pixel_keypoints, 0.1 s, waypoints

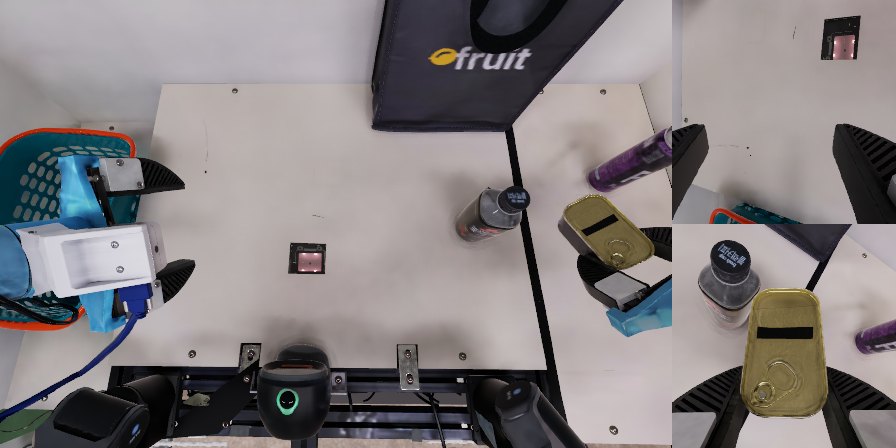R 362 36 396, 0 -30 95, 85 -51 -16, 53. L -195 3 370, 35 -16 92, 4 99 15, 87. Camera 731, -1 -28 -96

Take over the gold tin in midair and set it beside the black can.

R854630627745572582764554606 L224539498347569500335435497
